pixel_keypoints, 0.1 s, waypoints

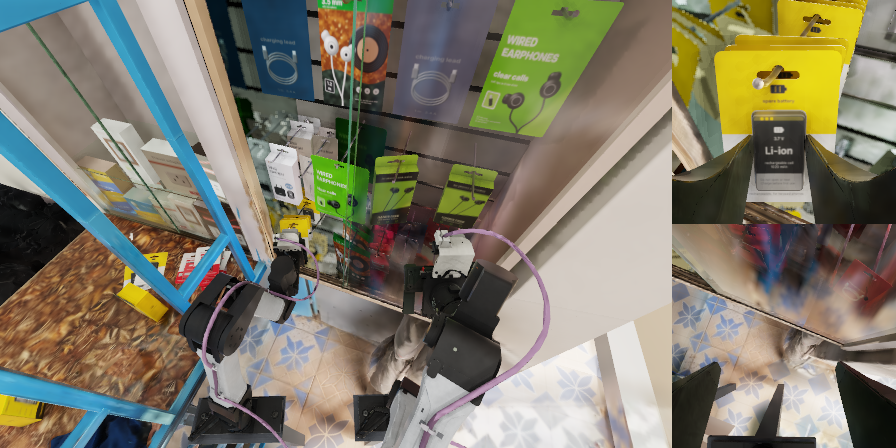R 192 134 607, -1 -30 95, 100 -3 0, 87. L -133 52 921, -2 -78 62, 100 -3 0, 38. Camera 866, -3 -62 -78

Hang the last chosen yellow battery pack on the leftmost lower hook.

R613650500566597500617595500 L456575500470524500447525500
